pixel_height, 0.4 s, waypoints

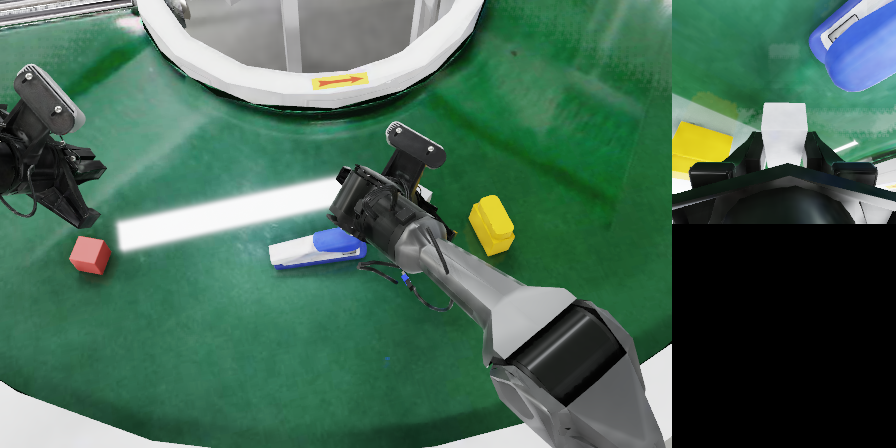R 96 782 444, 31 84 44, -82 0 58, 31. L -279 635 418, 34 78 53, -67 -19 72, 5. Camera 829, 0 88 47, 100 0 0

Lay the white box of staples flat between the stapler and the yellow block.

R409213026499501500494 L087164194500500500500
